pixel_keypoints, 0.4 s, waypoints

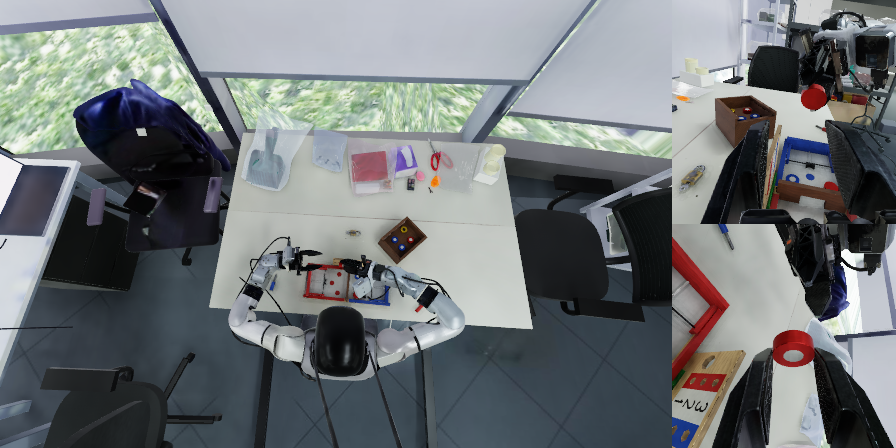R 26 135 928, -88 -14 45, -22 -71 -67, 25. L -56 119 938, 99 -8 -10, 3 90 -44, 37. Camera 1122, 1 -32 -95

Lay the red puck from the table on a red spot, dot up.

R533575483509577514502569528 L448557499482568500482539503
